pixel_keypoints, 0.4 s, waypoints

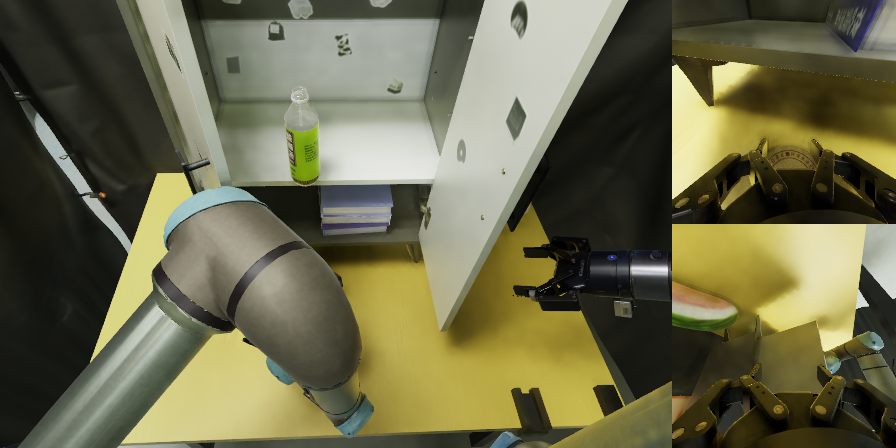R 338 87 740, -73 5 68, -47 69 -55, 88. L -72 146 1056, -21 -11 97, 96 -23 18, 70. Camera 932, 1 -62 -78

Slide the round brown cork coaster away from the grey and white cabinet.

R758573500 L484623476491594478461606480
